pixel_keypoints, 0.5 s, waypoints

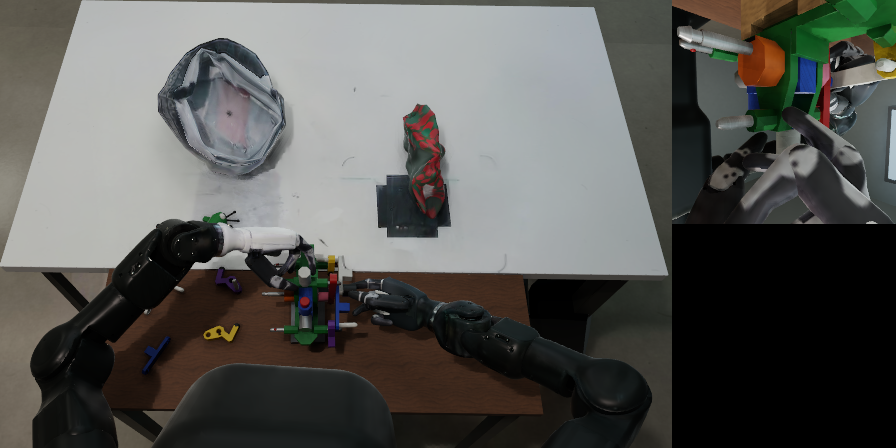R 24 118 1073, -84 -52 -16, -1 -27 96, 23, tips -74 90 151, -80 135 161, -83 101 130, -110 121 131, -96 103 84. L -56 94 1026, 69 72 -8, 70 -62 36, 31, tips 65 96 155, 70 148 160, 74 111 130, 101 133 132, 88 112 84. Camera 1102, 1 -49 -87

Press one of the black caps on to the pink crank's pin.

R569650500514608497513592503t500500500i500500500r500500500 L419504498480564498455598497t500500500i500499500m500500500
